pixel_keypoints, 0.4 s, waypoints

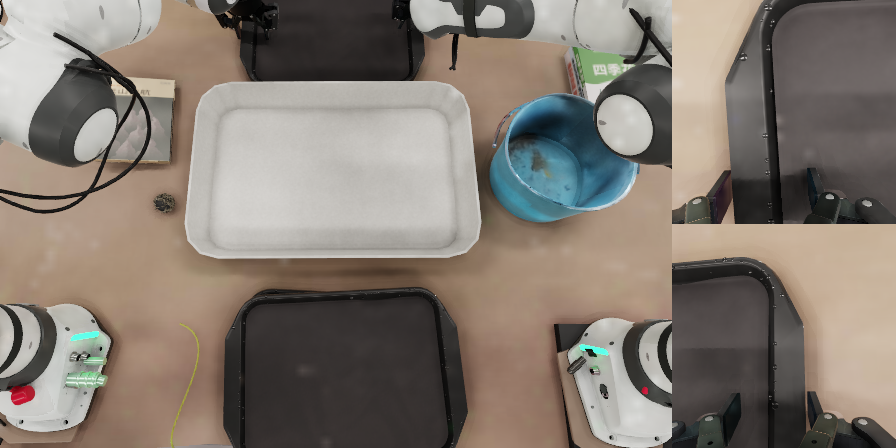R 181 -469 996, -12 3 99, 99 2 12, 60. L -197 -453 1012, -1 17 99, 100 3 1, 63. Camera 860, 0 -28 -96

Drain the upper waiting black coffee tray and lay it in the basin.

R596164516560205514599210514 L404161500434212500395213500
